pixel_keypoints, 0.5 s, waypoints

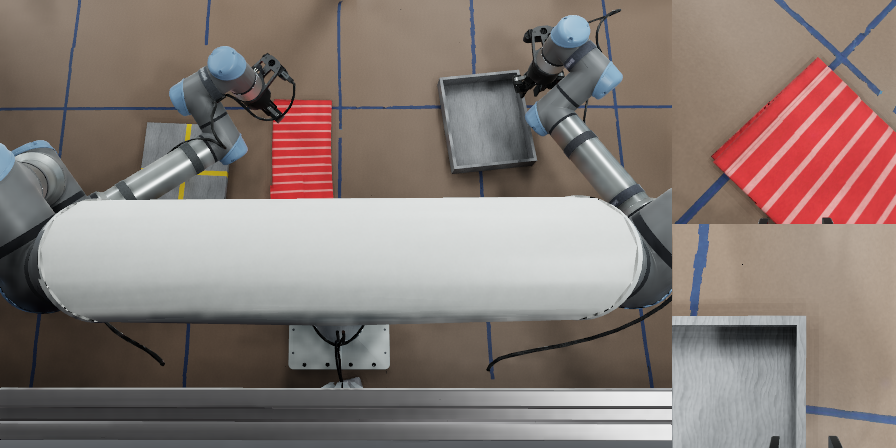R 532 -363 1643, 1 25 97, 99 -11 1, 36. L -169 -302 1634, 27 20 94, 67 66 -33, 40. Camera 1602, -1 -24 -97

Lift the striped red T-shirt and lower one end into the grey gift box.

R706272500683306500700303500 L458266519462313521461283518
